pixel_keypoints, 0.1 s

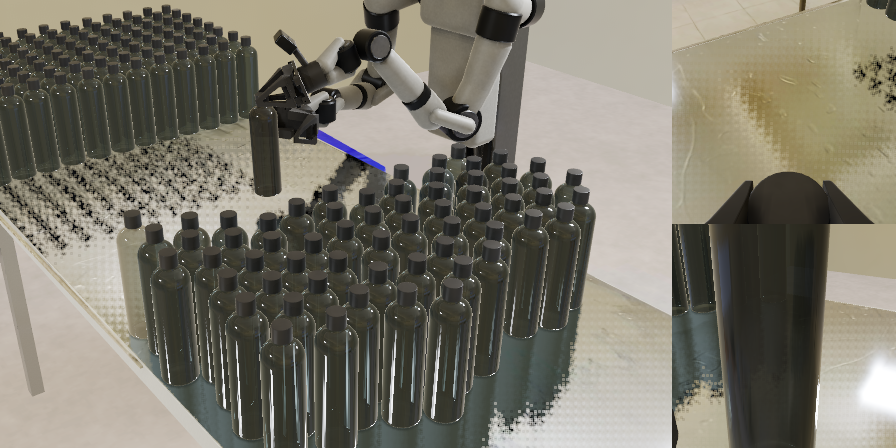R -127 -192 1800, -39 42 -82, -92 -18 34, 89. L -150 -252 1684, -92 39 6, -15 -47 87, 25. Base. Camera 810, 0 -88 -47

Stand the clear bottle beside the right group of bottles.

R465341499466373499418362500 L479272499424303492425308505 B500500500
